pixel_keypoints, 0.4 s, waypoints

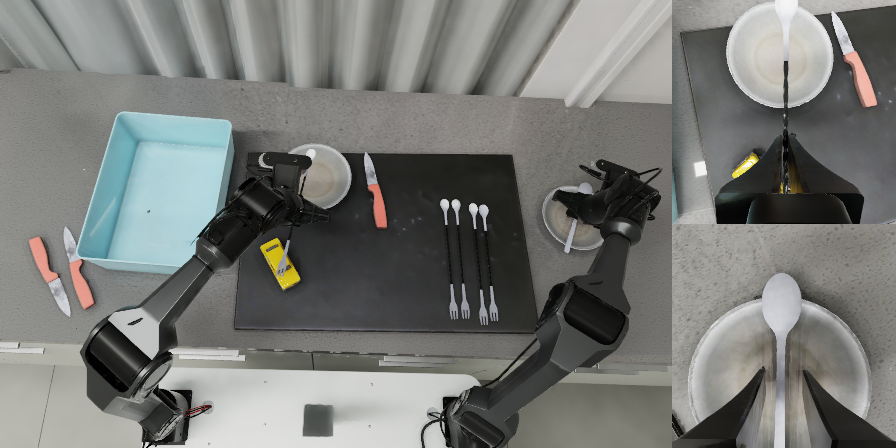R 517 -19 993, 9 14 99, 89 43 -14, 30. L -75 -27 863, 15 1 99, 97 17 -15, 3. Camera 921, 3 -38 -93

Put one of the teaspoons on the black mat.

R768474506735486503745492507 L523509545539511536529511536
